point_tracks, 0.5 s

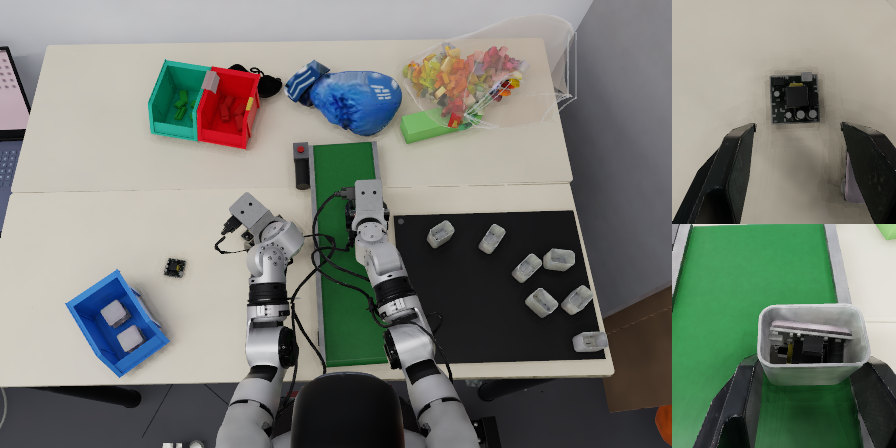R 56 -43 1049, -3 -51 86, 100 -4 1, 46. L -149 24 1035, -39 -2 92, 68 -68 27, 51. Camera 1008, -1 -39 -92
0: (370.0, 234.1, 0.946)
1: (347.9, 202.7, 1.049)
2: (381.5, 201.3, 1.050)
10: (276.8, 238.9, 0.924)
11: (272.3, 223.9, 1.045)
12: (246.1, 248.8, 1.025)

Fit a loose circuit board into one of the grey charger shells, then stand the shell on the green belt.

0: (370.3, 234.2, 0.945)
1: (352.0, 202.5, 1.048)
2: (378.0, 201.3, 1.049)
10: (277.0, 236.9, 0.920)
11: (269.7, 220.7, 1.039)
12: (244.1, 246.2, 1.019)
